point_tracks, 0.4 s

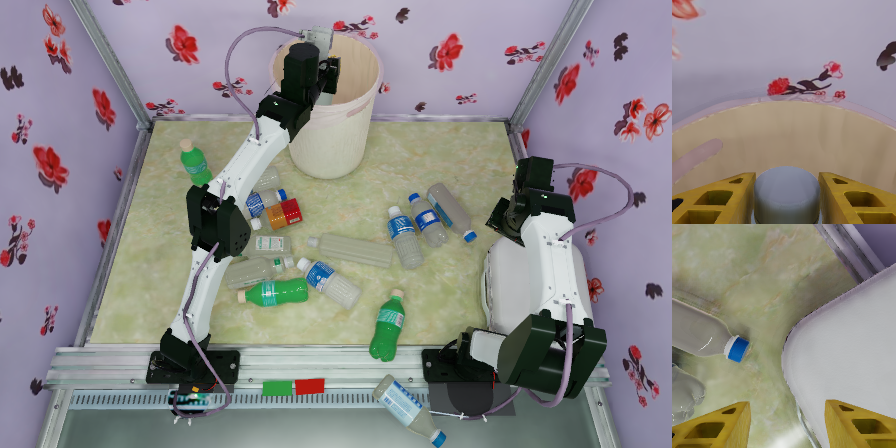R 384 9 888, 24 15 96, 82 50 -29, 37. L -27 -381 922, 25 -74 63, 97 23 -11, 30. Camera 946, 1 -49 -87
0: (520.2, 219.3, 0.773)
1: (497.5, 221.8, 0.896)
2: (521.6, 234.7, 0.880)
10: (309.3, 85.3, 0.847)
11: (334.9, 60.1, 0.919)
12: (314.0, 56.1, 0.925)

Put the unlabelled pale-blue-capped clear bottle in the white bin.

0: (520.2, 219.3, 0.773)
1: (497.6, 221.8, 0.896)
2: (521.5, 234.6, 0.880)
10: (309.3, 85.2, 0.847)
11: (342.5, 61.3, 0.917)
12: (306.6, 54.6, 0.927)
